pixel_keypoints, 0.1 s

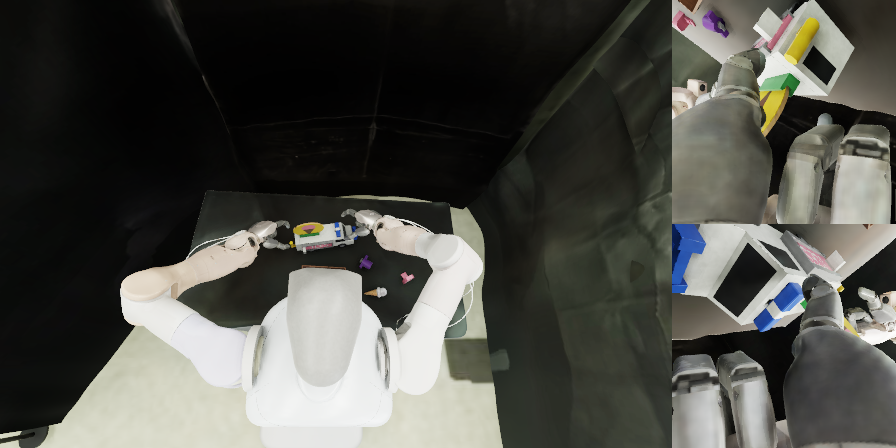R 51 18 1219, -60 40 70, 10 90 -43, 88, tips -61 -48 200, -60 -156 198, -22 -78 98, -3 -80 91, 16 -86 80. L -209 56 1184, 53 33 78, -6 -90 42, 75, tips -55 55 198, -53 144 199, -25 78 97, -3 80 94, 15 86 83. Camera 1219, 2 -44 -90

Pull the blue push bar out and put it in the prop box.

R541491528519494522523523528t503493501i504508502 L432506520452500522455537513t496491499i495511498r500500500
